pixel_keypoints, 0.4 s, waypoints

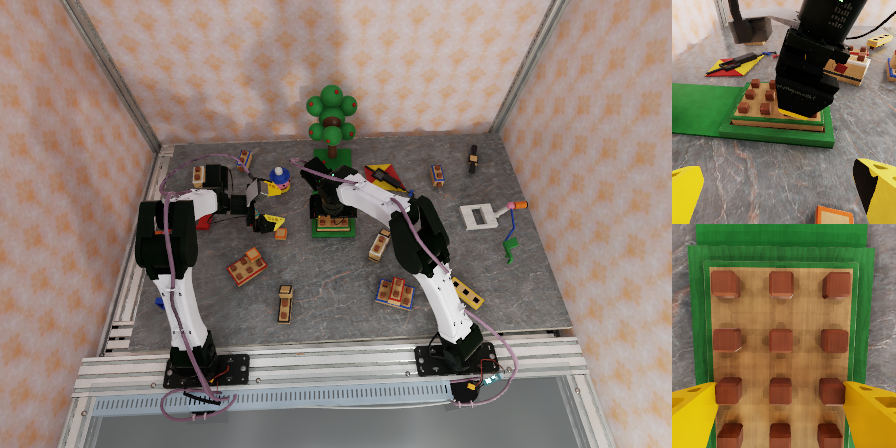R -8 -34 1085, 0 21 98, 100 -3 1, 77. L -163 -51 1045, 94 2 33, 16 84 -51, 93. Camera 956, 0 -52 -85

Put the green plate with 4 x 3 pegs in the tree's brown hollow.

R497468503489484503507484503 L399471500
